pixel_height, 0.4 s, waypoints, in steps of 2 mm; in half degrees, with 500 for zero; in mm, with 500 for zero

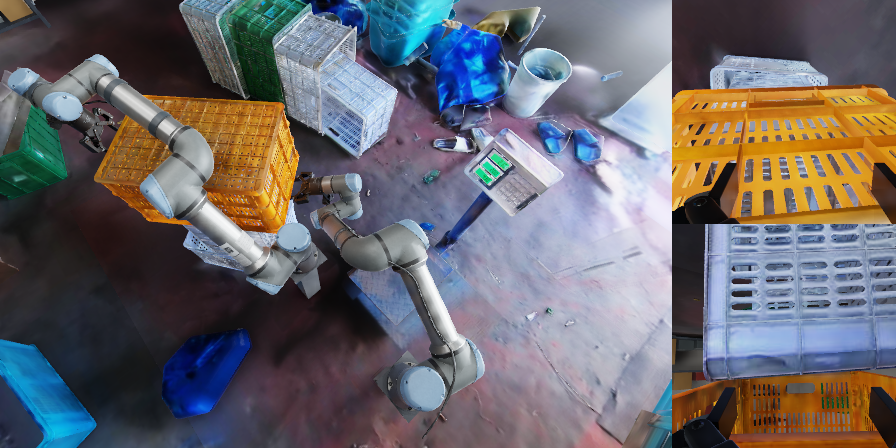R -203 1219 719, -91 38 13, -14 -2 -99, 88. L -811 949 759, 19 98 10, 12 -12 99, 87. Camera 1814, 0 91 41, 100 0 0

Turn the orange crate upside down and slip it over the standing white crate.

R290192286501500500500 L119146421500500500499
